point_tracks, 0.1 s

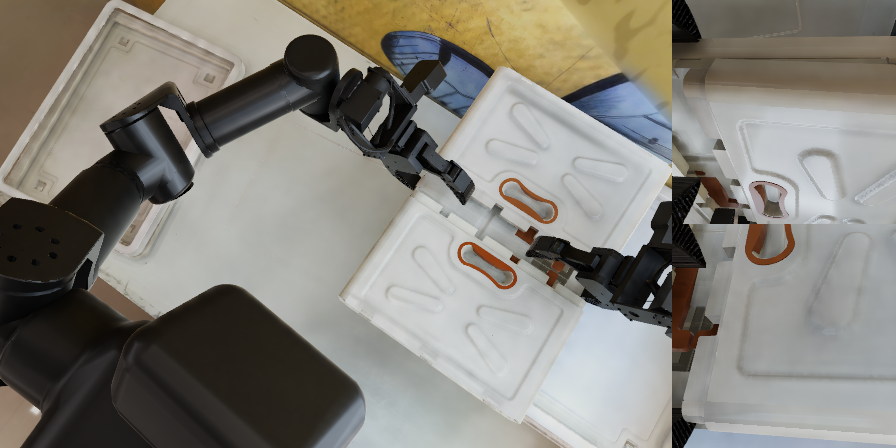R 352 74 901, -31 -3 95, 76 59 27, 105. L 186 -47 921, 60 53 59, 57 23 -79, 105. Camera 1157, 0 -19 -98
0: (604.8, 277.3, 0.787)
1: (522.9, 246.6, 0.884)
2: (572.4, 289.4, 0.918)
10: (408.9, 152.9, 0.850)
11: (474.3, 203.6, 0.872)
12: (420.2, 189.4, 0.971)

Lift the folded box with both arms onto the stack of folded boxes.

0: (622.6, 284.0, 0.780)
1: (537.6, 250.5, 0.873)
2: (585.1, 293.1, 0.911)
10: (429.1, 163.6, 0.837)
11: (496.8, 215.5, 0.851)
12: (442.1, 201.3, 0.954)
